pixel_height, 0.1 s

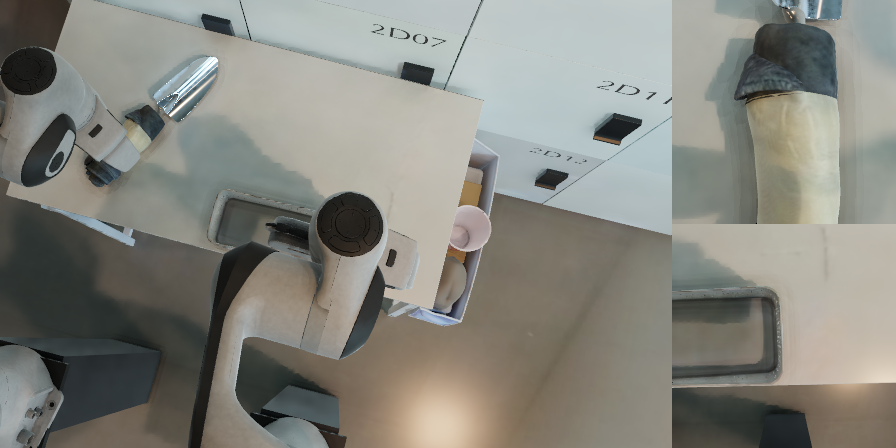R 8 1049 117, -2 100 -1, 96 2 -29, 78. L -393 1200 345, -1 100 0, 74 1 -67, 78. Camera 1346, 0 99 16, 100 0 0

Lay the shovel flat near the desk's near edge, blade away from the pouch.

L112129109499504500500
